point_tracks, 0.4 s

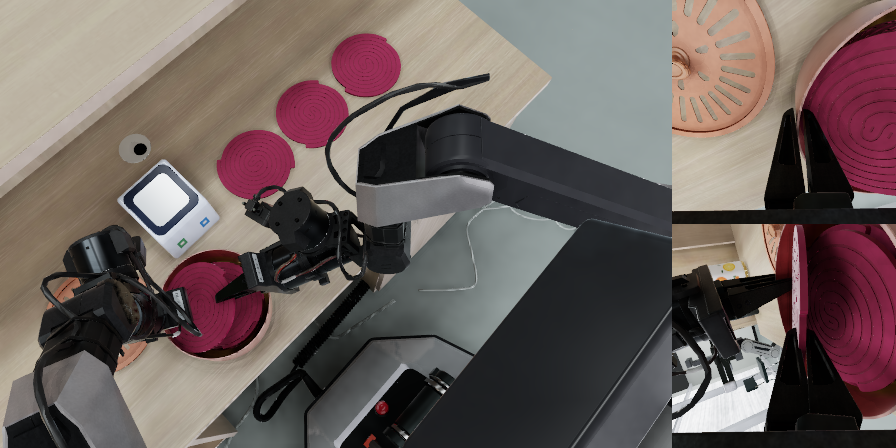R -152 97 788, -86 39 32, 40 17 90, 4. L -246 132 805, -4 17 98, 96 -27 9, 3. Camera 856, 0 -31 -95
0: (299.2, 262.3, 0.750)
1: (220.4, 294.3, 0.777)
2: (230.5, 295.3, 0.798)
10: (134.8, 316.6, 0.687)
11: (169.2, 315.5, 0.806)
12: (152.9, 320.2, 0.804)

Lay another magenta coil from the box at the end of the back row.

0: (316.8, 251.6, 0.725)
1: (234.6, 284.7, 0.752)
2: (242.9, 285.8, 0.770)
10: (136.6, 316.9, 0.689)
11: (168.4, 316.8, 0.808)
12: (154.4, 320.9, 0.806)
